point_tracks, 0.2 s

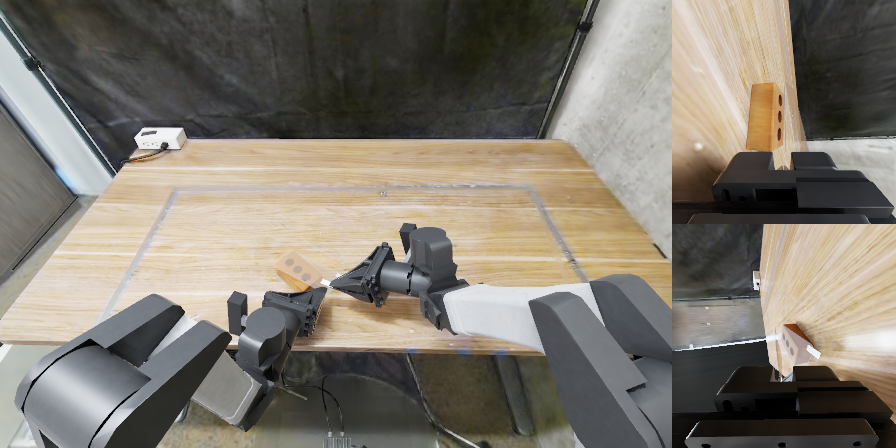R 0 117 618, -83 -8 56, 32 75 58, 1. L -26 139 655, 24 -54 81, 15 -80 -58, 0. Camera 622, -1 -68 -73
0: (393.9, 297.9, 0.551)
1: (334.1, 281.5, 0.612)
2: (337.6, 288.6, 0.624)
10: (303.7, 341.4, 0.558)
11: (323.6, 288.9, 0.650)
12: (322.3, 295.8, 0.661)

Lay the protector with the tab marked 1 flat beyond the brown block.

0: (411.2, 294.6, 0.525)
1: (351.3, 270.8, 0.595)
2: (354.2, 278.0, 0.606)
10: (303.5, 341.3, 0.559)
11: (323.4, 288.9, 0.650)
12: (322.2, 295.6, 0.661)
